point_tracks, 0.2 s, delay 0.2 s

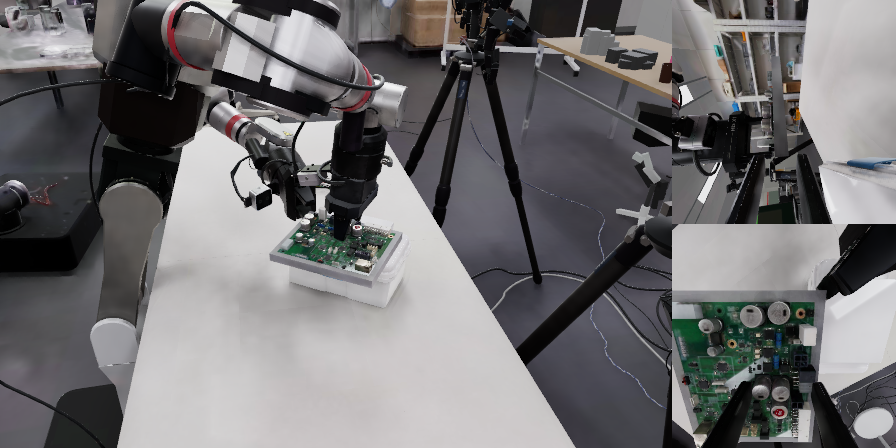R 26 0 989, -10 82 57, 42 -48 77, 61. L -53 -30 1081, 35 56 -75, -1 80 60, 30. Camera 749, 0 -86 -51
0: (357.7, 166.5, 0.921)
1: (340.9, 234.9, 0.958)
2: (358.4, 213.7, 1.020)
10: (292.5, 179.3, 1.171)
11: (310.0, 219.3, 1.096)
12: (309.6, 198.8, 1.066)

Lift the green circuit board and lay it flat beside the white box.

0: (355.7, 179.7, 0.926)
1: (341.3, 244.4, 0.970)
2: (354.5, 228.6, 1.016)
10: (289.7, 173.4, 1.184)
11: (306.9, 212.8, 1.110)
12: (306.4, 191.7, 1.079)
